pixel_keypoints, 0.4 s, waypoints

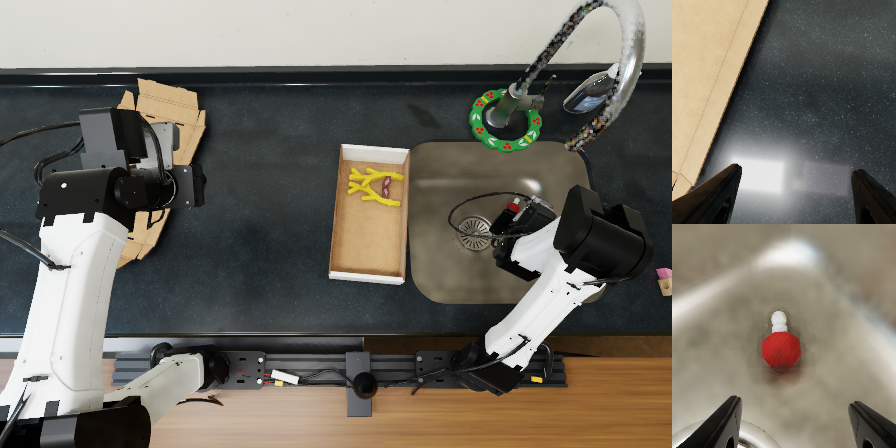R 466 -14 938, 40 -37 84, 84 52 -17, 55. L -267 -71 632, 0 -17 99, 100 -1 -1, 61. Camera 780, -1 -26 -96

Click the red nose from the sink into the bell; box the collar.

R678520511662482510690505511 L314447500370440500327440500
